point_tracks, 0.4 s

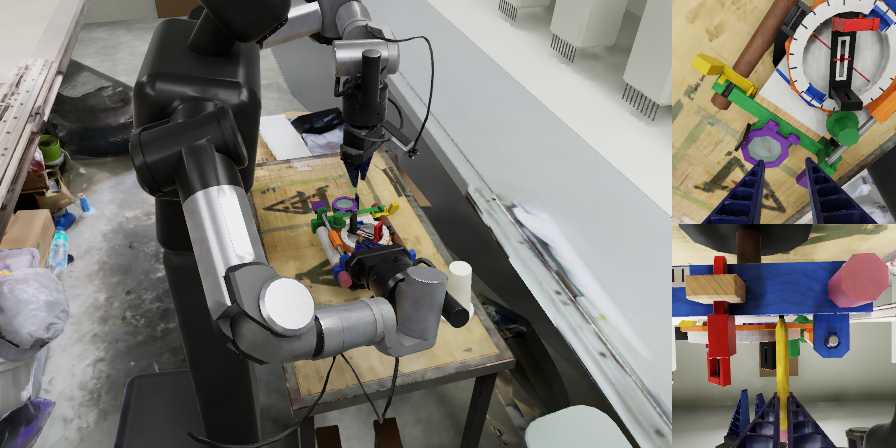R 50 40 1165, -27 -27 92, -95 19 -23, 7. L 51 -95 1258, 2 78 62, -54 53 -66, 30. Camera 905, 0 -79 -62
0: (381.6, 264.1, 1.054)
1: (367.1, 242.6, 1.168)
2: (354.5, 245.3, 1.162)
10: (360.1, 131.2, 1.183)
11: (353.7, 185.8, 1.241)
12: (365.6, 174.6, 1.274)

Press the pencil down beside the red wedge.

0: (382.6, 240.9, 1.039)
1: (366.5, 221.7, 1.152)
2: (356.9, 223.6, 1.147)
10: (360.2, 131.2, 1.183)
11: (353.5, 185.9, 1.241)
12: (365.7, 174.5, 1.275)
